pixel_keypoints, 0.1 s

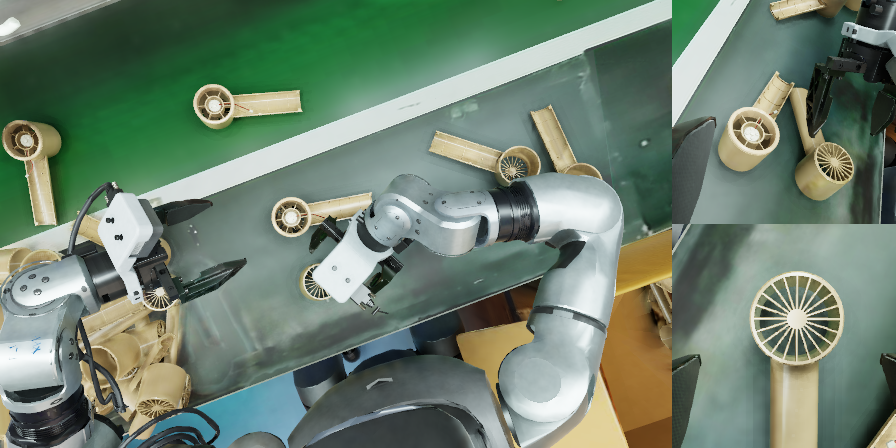R 2 62 613, -42 48 77, -72 -69 3, 79. L -128 12 491, 81 -33 48, 54 75 -39, 80. Camera 699, 0 0 -100

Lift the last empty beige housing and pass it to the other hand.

R539508507523607504469531503 L269580500406573498365466502
